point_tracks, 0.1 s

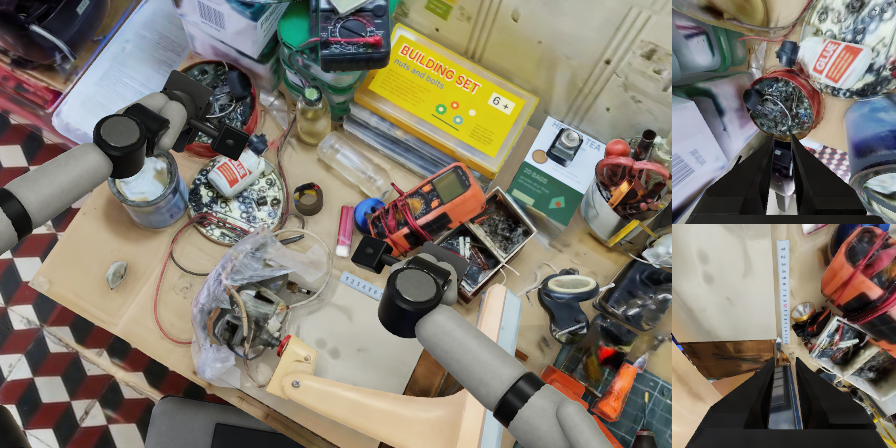R 131 106 1197, 7 31 95, 47 -85 24, 26. L -214 -170 1283, 13 -12 98, -47 86 17, 20. Camera 1309, 1 -28 -96
0: (431.6, 277.8, 1.083)
1: (421.0, 313.0, 1.191)
2: (435.5, 285.1, 1.202)
10: (169.7, 111.3, 1.165)
11: (189.4, 123.9, 1.287)
12: (201.3, 100.4, 1.280)

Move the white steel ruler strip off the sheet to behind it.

0: (432.5, 278.4, 1.080)
1: (421.3, 313.9, 1.188)
2: (435.7, 286.3, 1.200)
10: (169.8, 111.4, 1.165)
11: (189.2, 124.4, 1.287)
12: (201.6, 99.9, 1.280)
